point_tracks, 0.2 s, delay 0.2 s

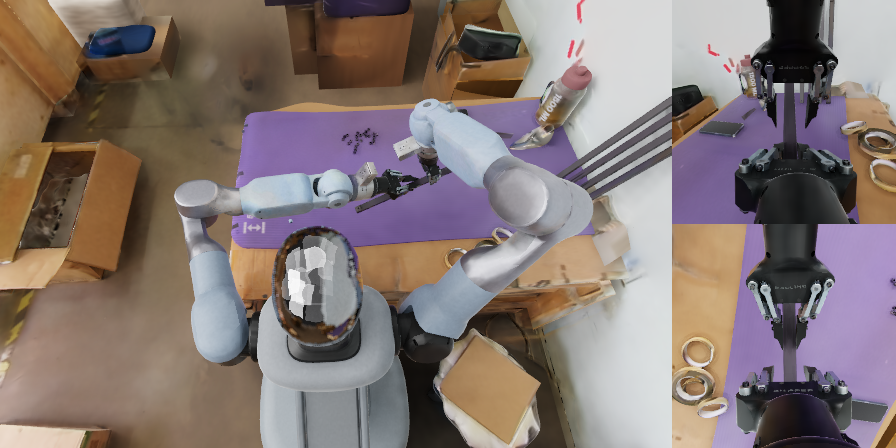R 283 -144 1093, 23 30 93, -30 -89 36, 46. L 252 -129 1109, 87 -12 48, 31 88 -35, 21. Camera 1111, -1 -46 -89
0: (429.1, 158.7, 0.982)
1: (433.0, 186.0, 1.081)
2: (424.6, 168.1, 1.105)
10: (386.4, 184.9, 1.051)
11: (420.0, 188.0, 1.102)
12: (414.9, 176.9, 1.116)

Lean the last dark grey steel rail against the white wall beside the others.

0: (428.8, 160.9, 0.993)
1: (432.6, 187.3, 1.093)
2: (424.8, 170.5, 1.115)
10: (386.4, 184.8, 1.051)
11: (418.7, 185.2, 1.106)
12: (416.1, 179.6, 1.113)
